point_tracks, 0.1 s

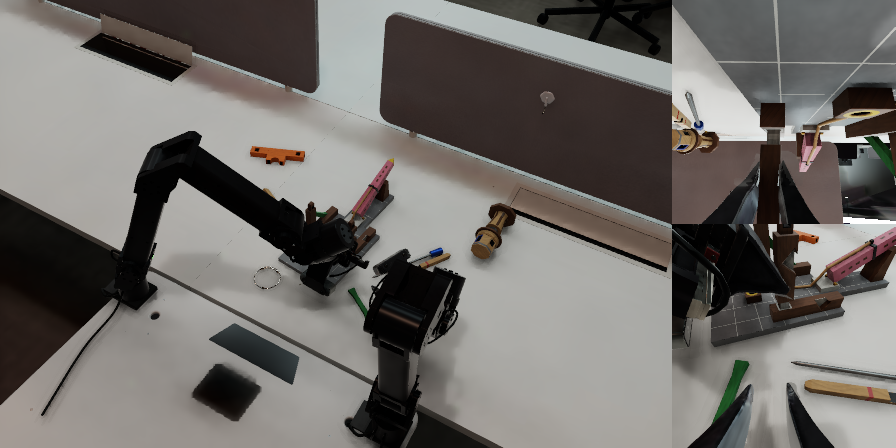R 93 130 1339, -53 -24 81, 80 -44 40, 26. L 27 43 1389, 46 -3 89, -80 -44 40, 15. Camera 1125, 0 -67 -74
0: (417.6, 306.3, 1.242)
1: (372.4, 291.8, 1.330)
2: (389.3, 281.2, 1.348)
10: (322.3, 247.2, 1.282)
11: (342.2, 240.3, 1.396)
12: (355.2, 247.6, 1.382)

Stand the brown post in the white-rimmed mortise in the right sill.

0: (417.5, 306.3, 1.242)
1: (372.4, 291.7, 1.330)
2: (389.2, 281.2, 1.348)
10: (322.5, 249.4, 1.288)
11: (344.9, 244.0, 1.399)
12: (352.4, 248.3, 1.391)
